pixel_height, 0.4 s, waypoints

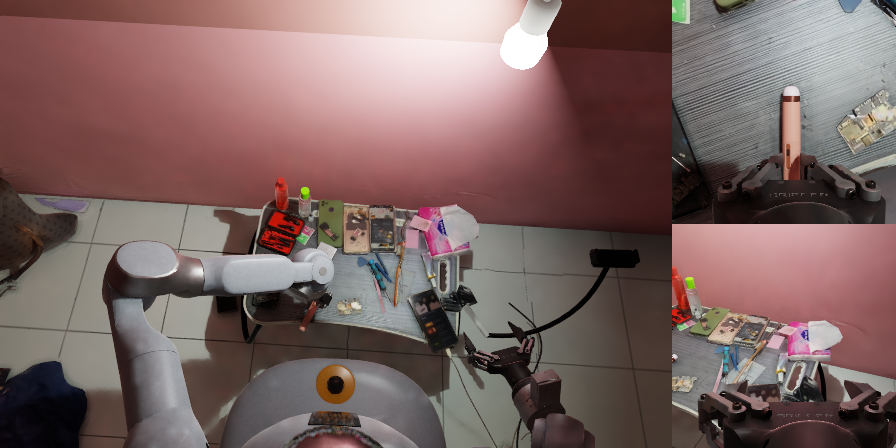R 336 1083 219, -20 58 79, 97 0 24, 102. L -49 1295 325, 0 100 0, 90 0 -44, 17. Camera 1309, 0 92 40, 100 -1 0

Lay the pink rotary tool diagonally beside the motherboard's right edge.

L320304039499495500483
